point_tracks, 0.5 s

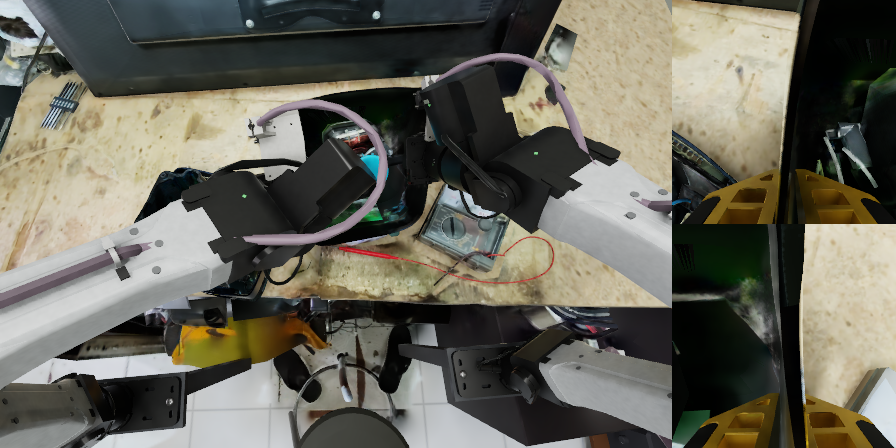R 132 -114 525, -12 -32 94, 99 -13 8, 6. L -65 -80 502, -10 -48 87, 98 -20 0, 5. Camera 611, 1 -32 -95
0: (455.6, 161.9, 0.412)
1: (412.7, 151.7, 0.524)
2: (428.6, 149.9, 0.526)
10: (291.4, 205.0, 0.397)
11: (300.9, 169.0, 0.502)
12: (284.4, 172.3, 0.502)

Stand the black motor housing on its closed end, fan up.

0: (441.1, 83.6, 0.404)
1: (404.2, 111.8, 0.523)
2: (416.6, 109.8, 0.524)
10: (270.0, 126.6, 0.387)
11: (286.0, 130.9, 0.504)
12: (272.8, 133.4, 0.504)
